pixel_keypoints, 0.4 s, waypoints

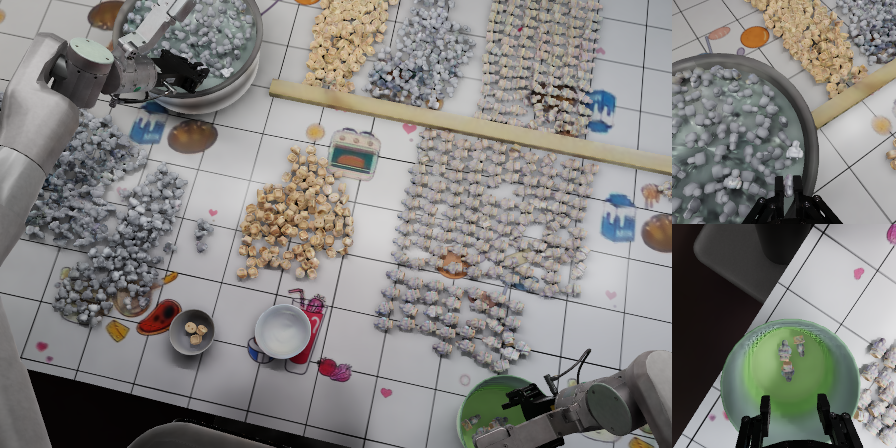R 269 288 916, -24 39 89, -38 -88 29, 45. L -238 -268 1095, 45 -24 86, 73 66 -20, 9. Camera 1104, 0 -31 -95

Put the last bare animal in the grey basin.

R729778500692824501674764499 L314267521370275517353253520
